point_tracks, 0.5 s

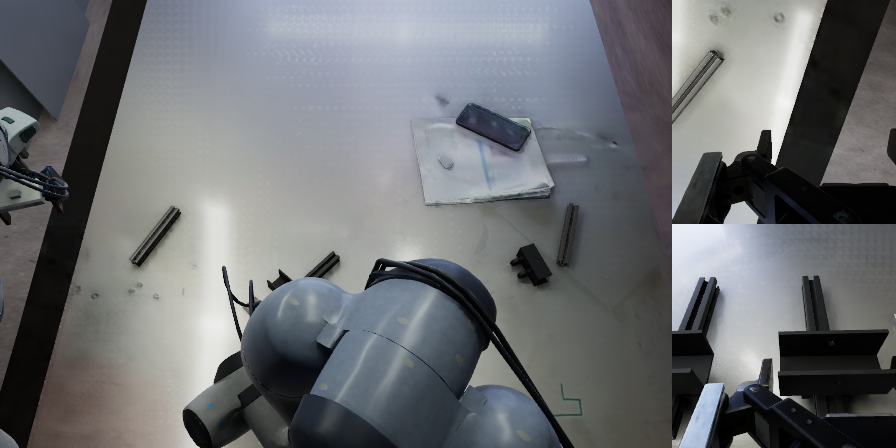R 0 208 1127, 58 -25 78, 73 58 -35, 88. L -546 -15 1102, 0 53 85, -96 24 -14, 88. Camera 1105, 0 -52 -85
0: (295.3, 363.7, 1.034)
1: (315.1, 317.5, 1.146)
2: (357.4, 355.1, 1.108)
10: (4.8, 176.4, 1.000)
11: (4.9, 222.5, 1.095)
12: (66.1, 208.5, 1.110)

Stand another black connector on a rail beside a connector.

0: (286.0, 359.9, 0.981)
1: (307.8, 312.0, 1.094)
2: (351.9, 351.6, 1.056)
10: (4.8, 176.4, 1.001)
11: (4.9, 222.6, 1.095)
12: (66.2, 208.5, 1.110)
